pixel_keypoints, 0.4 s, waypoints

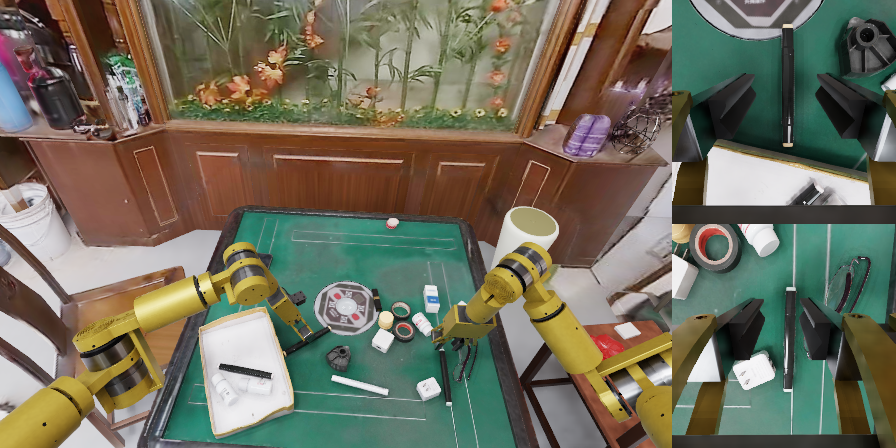R 279 305 992, -2 54 84, 100 6 -1, 32. L -84 276 1041, 26 57 78, 56 56 -60, 53. Camera 975, 3 -74 -67

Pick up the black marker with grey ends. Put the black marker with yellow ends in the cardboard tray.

R625664519600684518624687516 L452630502477673499461640504
